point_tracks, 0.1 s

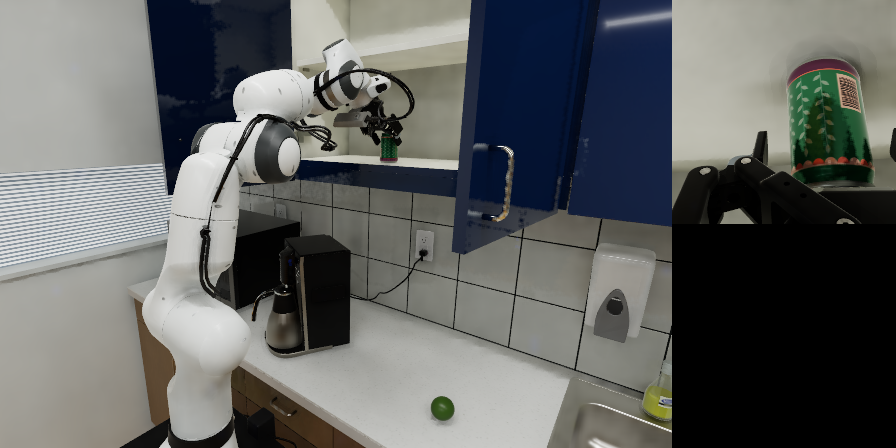R 168 -252 1179, 50 66 57, -63 -18 76, 88. Camera 742, 0 -97 -24
0: (372.2, 113.1, 1.111)
1: (401.9, 144.8, 1.138)
2: (376.9, 144.2, 1.220)

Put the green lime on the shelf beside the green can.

0: (366.6, 109.5, 1.093)
1: (396.6, 141.9, 1.120)
2: (371.8, 141.3, 1.202)
